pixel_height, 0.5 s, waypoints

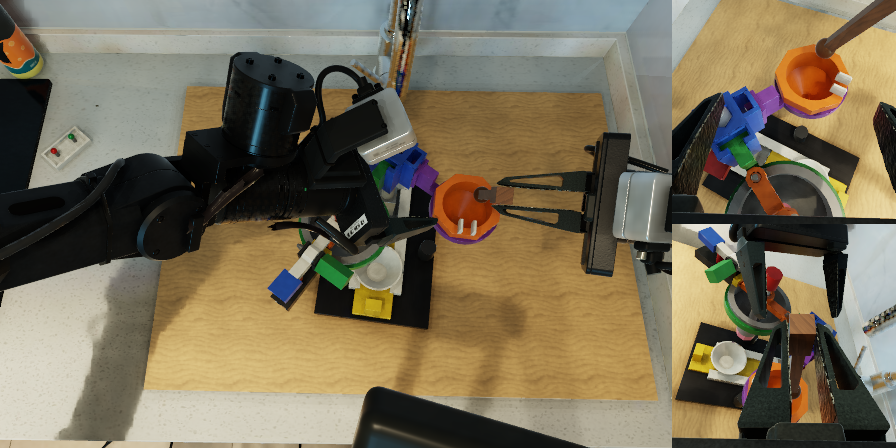R 148 408 181, -93 28 23, 9 -42 90, 14. L 69 463 222, 84 48 27, 30 0 -95, 86. Camera 706, 0 93 36, 100 0 0

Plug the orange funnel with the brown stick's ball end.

R494210259499501505486 L407181242500500500501
